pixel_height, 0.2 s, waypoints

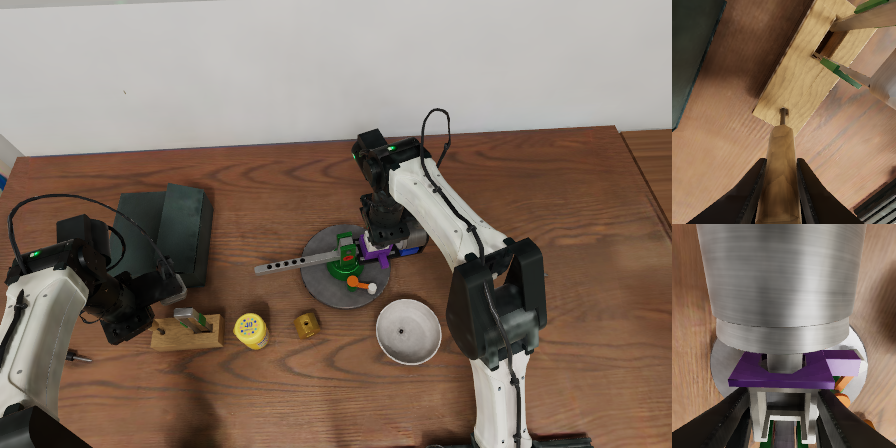R 83 705 358, -2 100 -1, 24 0 -97, 35. L -344 687 186, 0 100 1, 57 1 -82, 18. Camera 819, -1 88 48, 100 1 0

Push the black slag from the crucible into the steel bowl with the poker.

R380237114500500500488 L143320132500500500486
